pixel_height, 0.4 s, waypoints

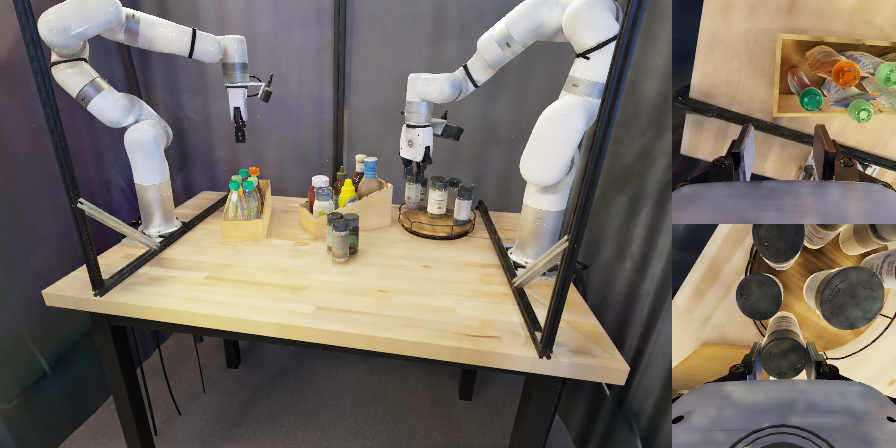R 243 344 1190, 0 100 0, 50 0 -87, 43. L -309 245 1298, 0 100 0, 14 0 -99, 49. Camera 502, 0 39 92, 100 0 0

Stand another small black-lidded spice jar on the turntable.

R412184136500500500513 L241138257500500500501
